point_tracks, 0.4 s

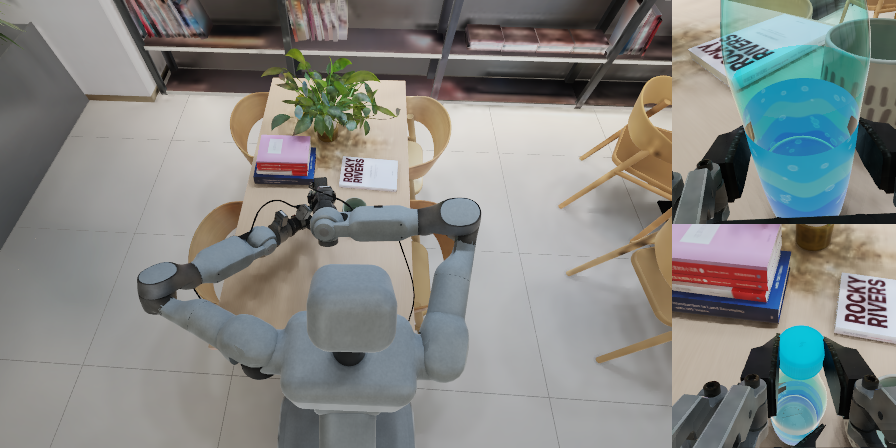R -54 -126 1302, -7 -41 91, 100 -9 4, 29. L -42 -53 1427, 69 -36 63, 68 63 -38, 58. Camera 1271, -2 -51 -86
0: (322.0, 199.8, 1.193)
1: (313.7, 188.5, 1.301)
2: (327.5, 187.4, 1.303)
10: (301.6, 221.1, 1.351)
11: (331.8, 216.5, 1.412)
12: (318.3, 203.9, 1.442)

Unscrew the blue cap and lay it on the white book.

0: (328.6, 198.5, 1.195)
1: (317.7, 188.8, 1.300)
2: (323.2, 187.2, 1.303)
10: (301.5, 221.2, 1.352)
11: (328.1, 213.3, 1.420)
12: (321.6, 207.3, 1.435)
